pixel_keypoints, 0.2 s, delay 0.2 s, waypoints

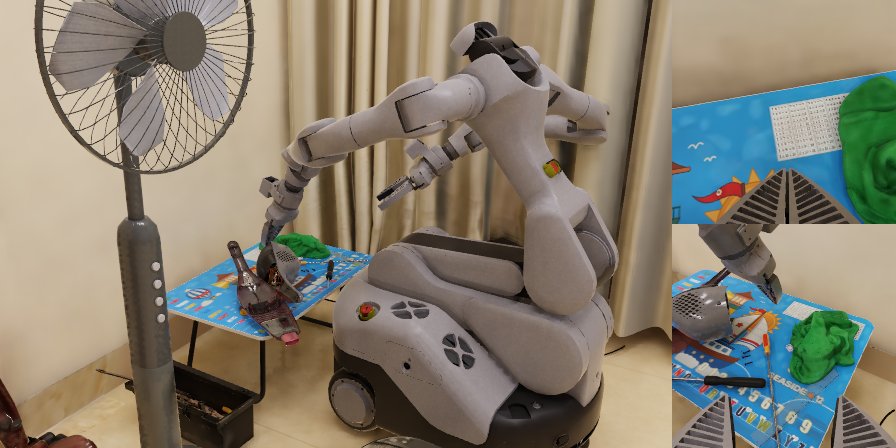R 141 -70 2169, -79 58 21, -1 -34 94, 80. L -216 59 2192, -38 71 60, 64 -26 72, 0. Camera 875, 0 -94 -34

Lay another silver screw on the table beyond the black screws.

R578431500547473502545459498 L443500504435539505427544502
